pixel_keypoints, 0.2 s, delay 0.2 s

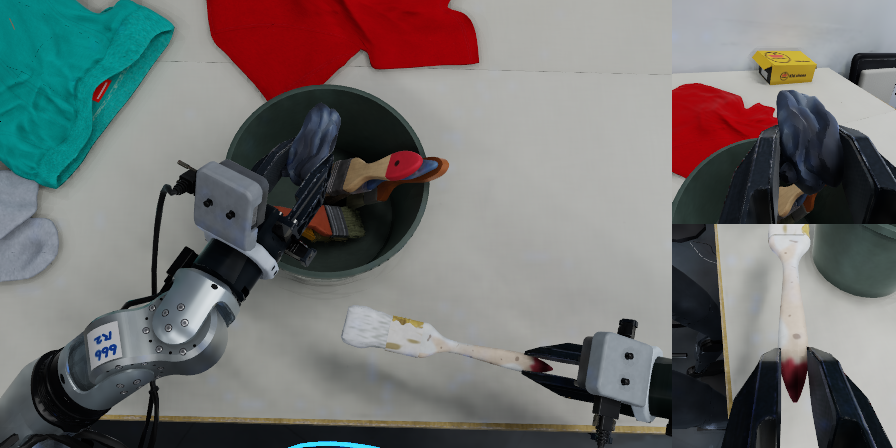R 182 128 719, -82 -7 57, 23 -95 21, 14. L -23 -55 651, 52 -78 33, 84 43 -32, 29. Camera 842, 2 -30 -95

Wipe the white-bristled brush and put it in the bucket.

R826657439680646451683611445 L420589478514419488493404473
